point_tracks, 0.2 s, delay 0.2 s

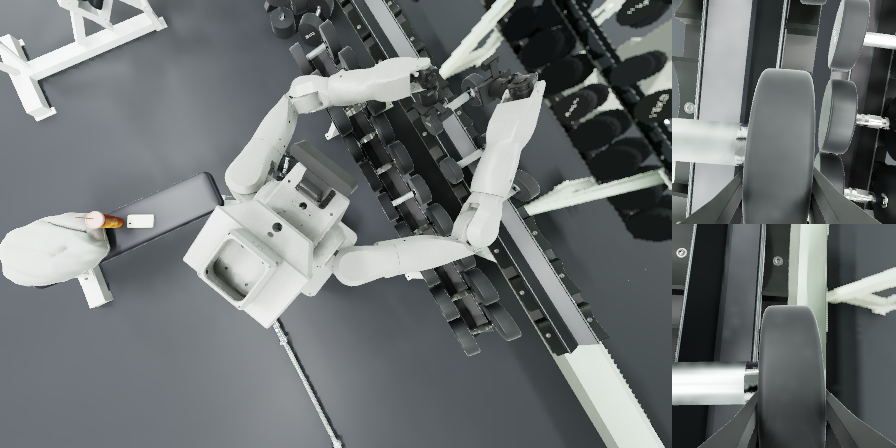R 545 -515 821, -7 -56 83, 81 -52 -28, 34. L 383 -438 872, 48 18 86, -76 58 30, 36. Base. Camera 1708, 4 -10 -99
0: (502.9, 89.1, 0.722)
1: (473.5, 92.4, 0.829)
2: (487.8, 82.5, 0.814)
10: (428.2, 93.9, 0.769)
11: (425.5, 119.7, 0.881)
12: (437.9, 109.6, 0.864)
base: (0.000, 0.000, 0.000)

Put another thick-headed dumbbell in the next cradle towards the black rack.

0: (503.0, 89.0, 0.722)
1: (477.9, 89.3, 0.824)
2: (483.2, 85.6, 0.818)
10: (428.2, 93.9, 0.769)
11: (429.4, 116.5, 0.876)
12: (433.8, 112.9, 0.870)
base: (0.017, -0.005, 0.001)
